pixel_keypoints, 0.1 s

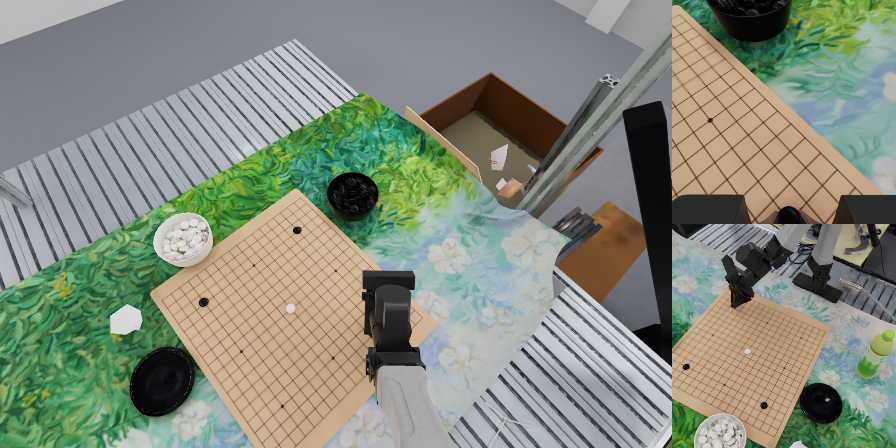R 92 190 783, 1 -29 96, 100 1 -1, 17. Camera 805, 0 -49 -87

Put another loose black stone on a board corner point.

R549683500536631500550632500
